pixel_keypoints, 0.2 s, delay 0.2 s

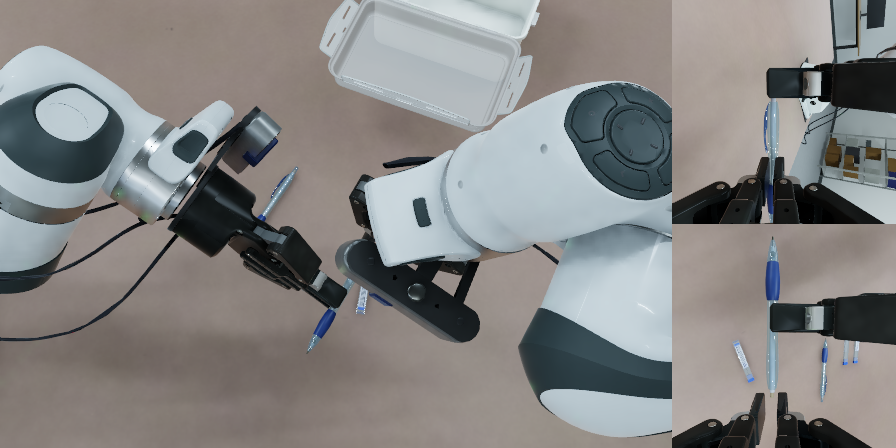R 44 15 691, -34 18 92, -81 -56 -19, 14. L -6 70 672, 79 58 19, 34 -17 -92, 8. Camera 799, 1 -43 -90

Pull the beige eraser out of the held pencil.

R599490500553534498533511501 L396499500497604505491606494
